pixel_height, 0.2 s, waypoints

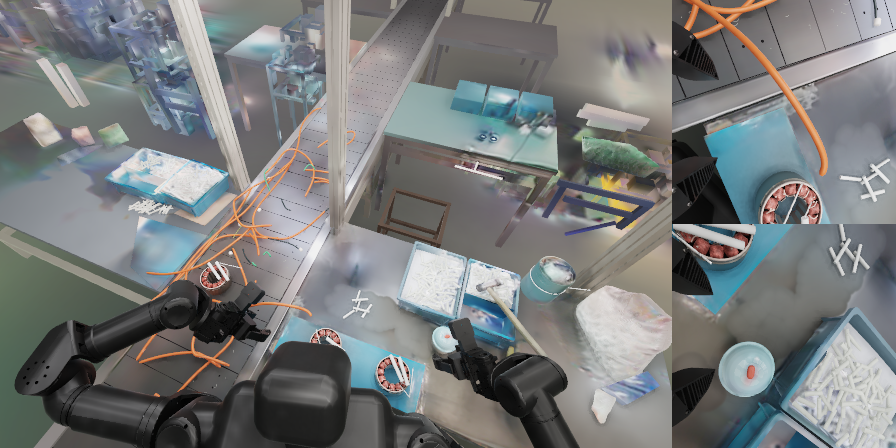R 331 986 287, -10 88 46, 95 -5 31, 65. L -240 982 374, 29 91 30, 72 0 -70, 69. Camera 1149, 0 78 62, 100 0 0

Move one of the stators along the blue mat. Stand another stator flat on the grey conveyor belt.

R422365116463507494490 L287330129482511519488
